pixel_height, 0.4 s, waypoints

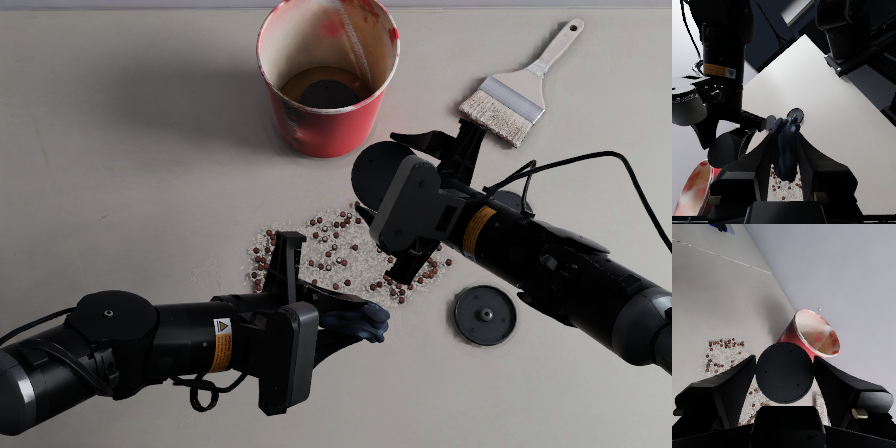R 46 657 335, -60 48 64, 43 -48 77, 74. L 8 656 188, 85 49 21, -13 57 -81, 25. Camera 850, -1 92 40, 100 1 0

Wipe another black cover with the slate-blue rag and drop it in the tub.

R372132192490519507459 L341321206500503496475
